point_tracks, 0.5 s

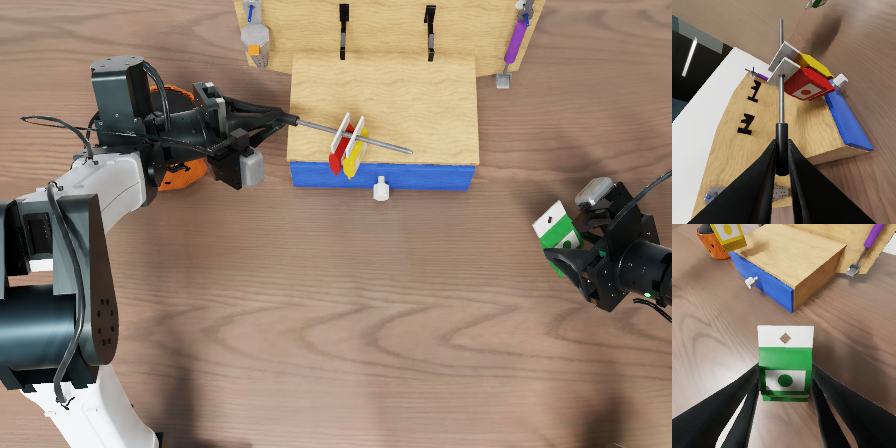R 275 22 850, -55 -25 80, 73 -62 31, 48. L -76 -129 867, 91 -24 34, -1 79 62, 13. Camera 915, -2 -35 -94
0: (657.6, 272.9, 0.754)
1: (548.3, 260.6, 0.839)
2: (583.7, 225.3, 0.860)
10: (177.0, 138.7, 0.826)
11: (274.5, 130.2, 0.877)
12: (273.5, 106.6, 0.857)

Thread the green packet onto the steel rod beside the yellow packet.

0: (564.8, 219.1, 0.778)
1: (456.9, 195.9, 0.814)
2: (464.0, 179.0, 0.821)
10: (177.0, 138.7, 0.826)
11: (274.3, 125.8, 0.873)
12: (273.7, 111.3, 0.860)
